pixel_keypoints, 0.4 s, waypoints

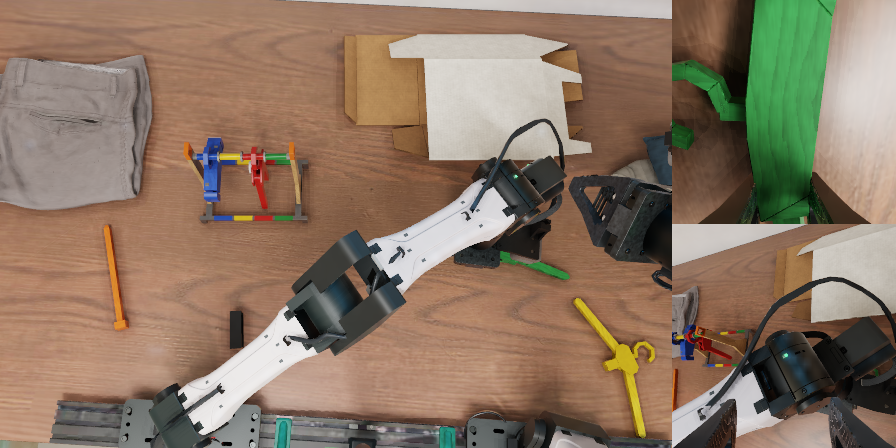R 261 -33 580, -38 -44 81, 89 8 46, 43. L 212 38 934, 0 31 95, -13 94 -31, 22. Camera 921, 0 -30 -96

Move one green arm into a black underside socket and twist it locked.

R858536500734446498779456501 L646498476628545482629520477
